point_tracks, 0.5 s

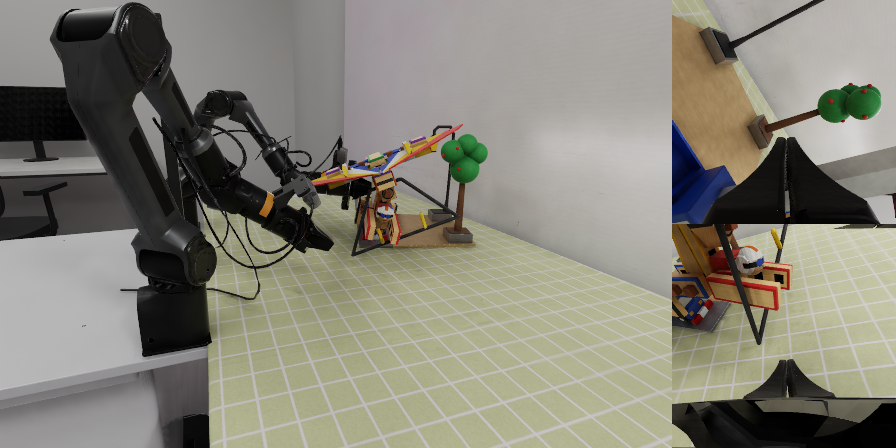R -20 36 717, 76 44 48, 27 45 -85, 0. L 103 -95 994, 99 8 11, 13 -76 -64, 0. Camera 319, 1 -96 -28
0: (273.2, 214.6, 0.660)
1: (324.5, 240.2, 0.726)
2: (327.1, 245.3, 0.709)
10: (329.9, 184.0, 0.981)
11: (375.4, 185.2, 0.988)
12: (373.9, 191.3, 1.000)

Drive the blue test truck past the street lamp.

0: (273.1, 214.6, 0.660)
1: (324.5, 240.1, 0.726)
2: (327.1, 245.3, 0.709)
10: (329.3, 185.1, 0.965)
11: (375.8, 186.6, 0.968)
12: (374.3, 192.8, 0.981)
